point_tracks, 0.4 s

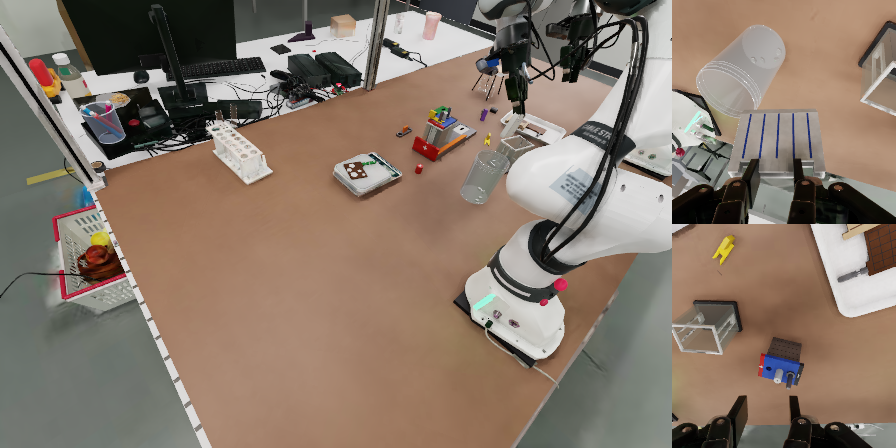R 786 -489 1051, -4 94 35, 90 -12 43, 39. L 538 -331 918, 16 97 17, 68 -23 70, 32. Camera 672, 8 -66 -75
0: (581.2, 37.6, 1.009)
1: (565.1, 77.8, 1.038)
2: (575.3, 79.1, 1.064)
10: (516.6, 67.8, 0.898)
11: (521.6, 111.2, 0.936)
12: (516.8, 110.9, 0.900)

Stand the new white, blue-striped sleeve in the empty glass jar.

0: (581.2, 37.6, 1.010)
1: (565.0, 77.8, 1.038)
2: (575.3, 79.1, 1.064)
10: (526.7, 65.6, 0.937)
11: (531.0, 106.9, 0.968)
12: (527.5, 107.5, 0.958)
